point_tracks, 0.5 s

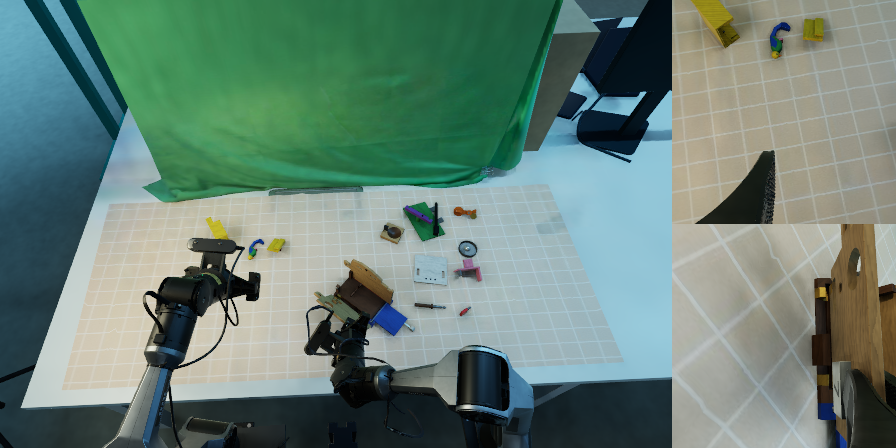R 31 238 984, 1 -27 96, 47 -85 -24, 6. L -217 116 862, 8 2 100, 99 9 -8, 97. Camera 1027, -2 -56 -83
0: (350.4, 353.0, 0.868)
1: (346.7, 328.5, 0.987)
2: (351.9, 319.8, 0.981)
10: (209.6, 287.5, 0.742)
11: (259.2, 282.4, 0.857)
12: (204.6, 276.9, 0.867)

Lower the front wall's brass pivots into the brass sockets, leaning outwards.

0: (352.7, 350.6, 0.876)
1: (348.4, 326.1, 0.994)
2: (352.4, 319.4, 0.990)
10: (209.5, 287.4, 0.742)
11: (259.2, 282.1, 0.857)
12: (204.3, 276.7, 0.866)
